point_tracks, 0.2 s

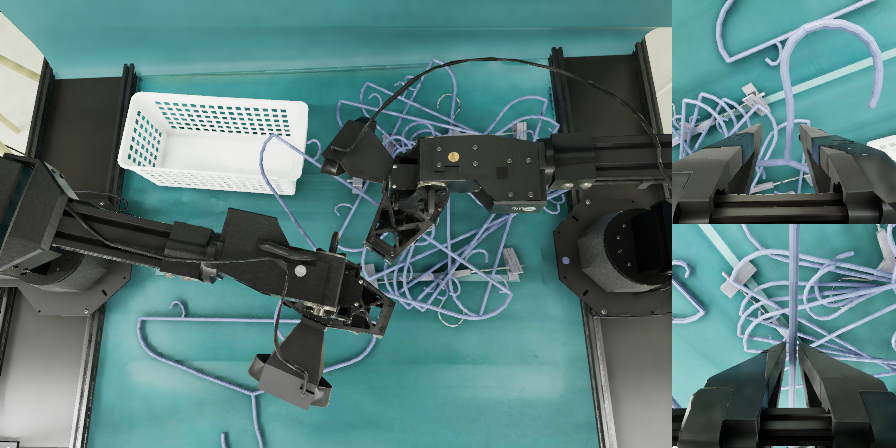R 97 -2 633, 1 26 97, 58 -79 20, 3. L -7 102 599, 1 25 97, -92 -37 10, 24. Camera 799, -1 -26 -97
0: (418.2, 195.4, 0.517)
1: (399.8, 228.6, 0.631)
2: (408.6, 216.0, 0.635)
10: (328.2, 290.3, 0.483)
11: (315.7, 293.4, 0.601)
12: (345.5, 305.8, 0.597)

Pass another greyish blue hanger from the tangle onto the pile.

0: (418.2, 195.6, 0.517)
1: (400.3, 227.9, 0.631)
2: (408.1, 216.8, 0.635)
10: (327.9, 290.0, 0.487)
11: (315.6, 293.0, 0.605)
12: (343.1, 304.5, 0.601)
